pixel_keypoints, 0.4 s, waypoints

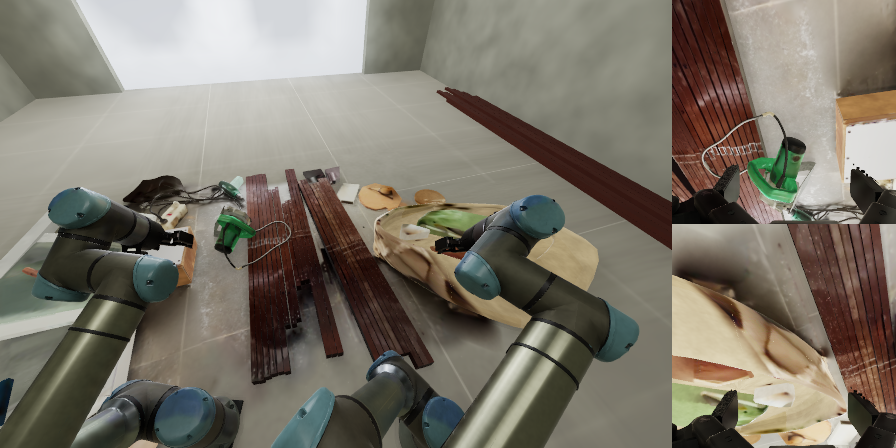R 338 78 719, 0 29 96, -100 -6 1, 88. L -470 64 740, -5 30 95, -100 7 -7, 88. Camera 979, 0 -70 -71

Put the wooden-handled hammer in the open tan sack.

L283523553288547528328532553
